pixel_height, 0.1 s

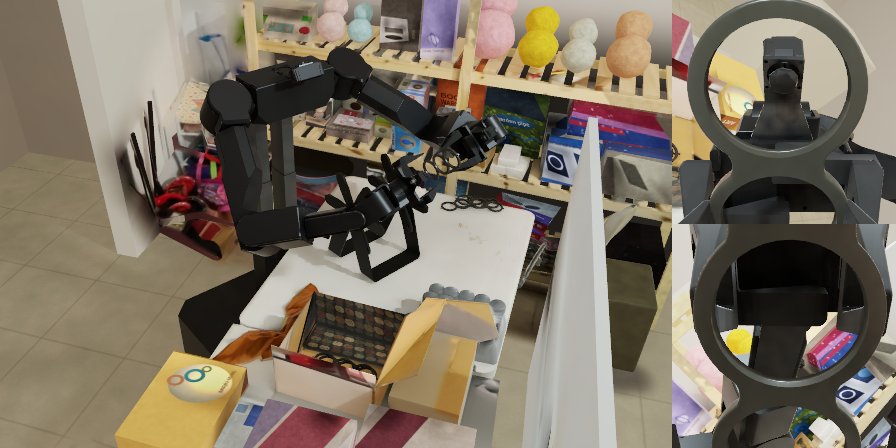R 233 810 1420, 77 -21 60, 55 69 -46, 84. L 264 771 1394, -77 21 -61, -55 -70 45, 50. Base. Camera 1233, 0 56 83, 100 0 0

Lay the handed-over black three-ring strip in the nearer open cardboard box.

R429171422500500500458 L445162462500500500489 B500500500
